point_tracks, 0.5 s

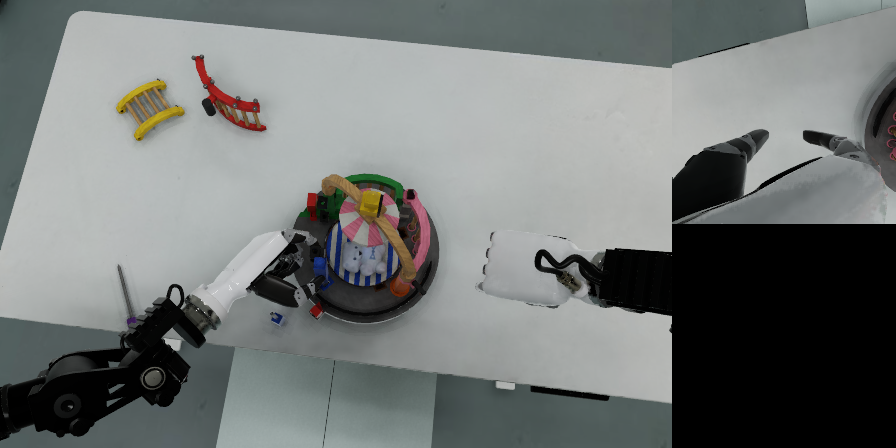R 232 95 663, 18 46 87, -92 -23 32, 30, tips -26 134 201, -32 180 214, -39 127 163, -60 130 156, -82 134 150. L -18 64 703, 97 15 17, 9 -95 30, 15, tips 28 118 189, 30 171 199, 37 127 148, 58 132 142, 80 136 135. Camera 773, -1 -29 -96
0: (526.2, 259.5, 0.559)
1: (533.0, 301.6, 0.655)
2: (493.8, 291.3, 0.671)
3: (-0.026, 0.134, 0.201)
4: (-0.032, 0.180, 0.214)
5: (-0.039, 0.127, 0.163)
6: (-0.060, 0.130, 0.156)
7: (-0.082, 0.134, 0.150)
10: (236.0, 257.8, 0.683)
11: (324.2, 257.5, 0.709)
12: (321.7, 282.1, 0.698)
13: (0.028, 0.118, 0.189)
14: (0.030, 0.171, 0.199)
15: (0.037, 0.127, 0.148)
16: (0.058, 0.132, 0.142)
17: (0.080, 0.136, 0.135)

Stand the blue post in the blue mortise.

0: (526.1, 259.5, 0.559)
1: (535.3, 302.2, 0.654)
2: (491.6, 290.6, 0.672)
3: (-0.025, 0.135, 0.201)
10: (237.4, 259.3, 0.690)
11: (324.1, 264.1, 0.714)
12: (322.7, 278.0, 0.708)
